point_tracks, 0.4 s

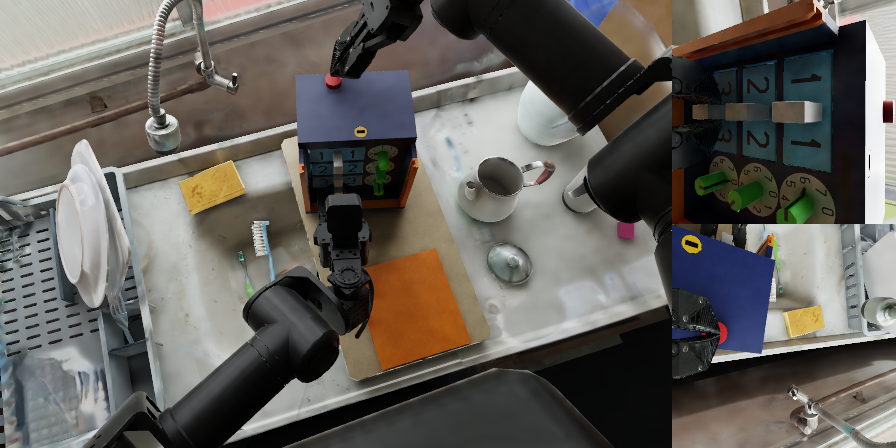R 3 -236 757, -50 39 77, -20 -92 34, 0. L 4 -61 869, -6 -66 75, 100 -6 3, 14. Camera 874, 0 -35 -94
0: (381.9, 15.6, 0.664)
1: (339.1, 76.9, 0.754)
2: (336.5, 66.4, 0.761)
10: (342.5, 235.4, 0.779)
11: (347.6, 189.0, 0.869)
12: (328.5, 190.0, 0.868)

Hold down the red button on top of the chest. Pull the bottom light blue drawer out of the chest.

0: (381.7, 17.3, 0.667)
1: (339.3, 78.6, 0.756)
2: (336.7, 68.1, 0.763)
10: (343.0, 242.1, 0.776)
11: (344.1, 195.0, 0.866)
12: (332.8, 195.7, 0.865)
